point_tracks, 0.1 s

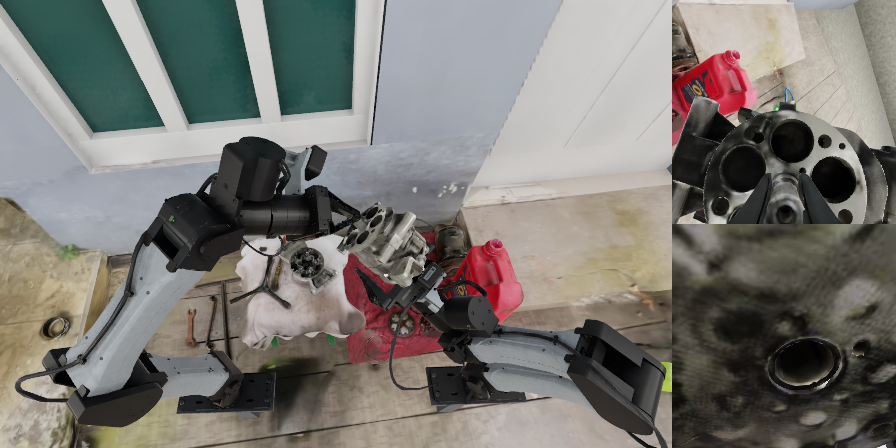R 79 52 666, -71 -68 -17, 65 -73 20, 98. L 21 -13 578, 83 0 55, 54 -17 -82, 13. Camera 900, -1 -56 -83
0: (424.1, 296.1, 0.687)
1: (358.8, 277.6, 0.654)
2: (399.9, 229.0, 0.678)
10: (279.0, 214.8, 0.512)
11: (355.5, 213.9, 0.564)
12: (343.5, 217.9, 0.591)

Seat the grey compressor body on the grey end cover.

0: (421.2, 300.1, 0.704)
1: (354.7, 284.8, 0.683)
2: (392.4, 236.2, 0.707)
10: (257.1, 202.8, 0.514)
11: (333.8, 202.7, 0.570)
12: (327.2, 205.3, 0.587)
